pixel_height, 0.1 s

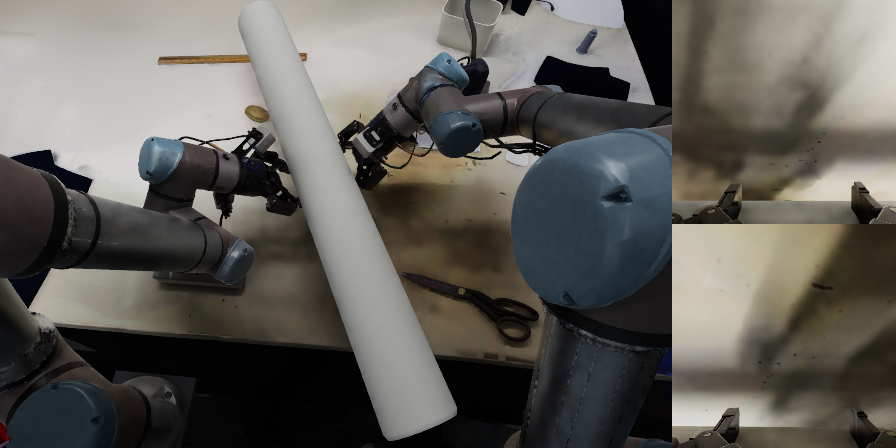R -27 703 449, -68 69 -25, 33 -1 -94, 87. L -110 700 421, 67 70 24, -34 1 94, 87. Camera 773, -4 90 42, 100 5 0

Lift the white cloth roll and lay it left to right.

R329176079500474501501 L298192081502475498501
